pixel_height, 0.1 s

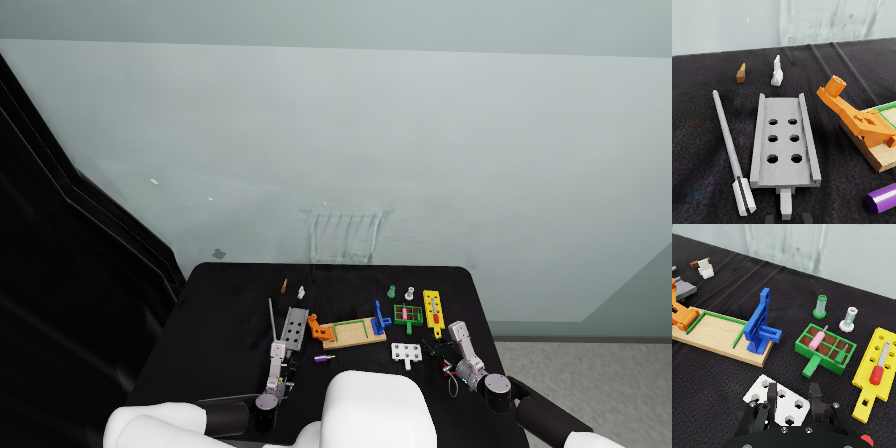R 329 1020 480, -43 47 77, 88 0 48, 29. L -141 1157 468, 9 58 81, 99 3 -13, 26. Camera 1197, 2 71 70, 100 -3 0

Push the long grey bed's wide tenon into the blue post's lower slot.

R430342177500500500501 L287359032500500500499
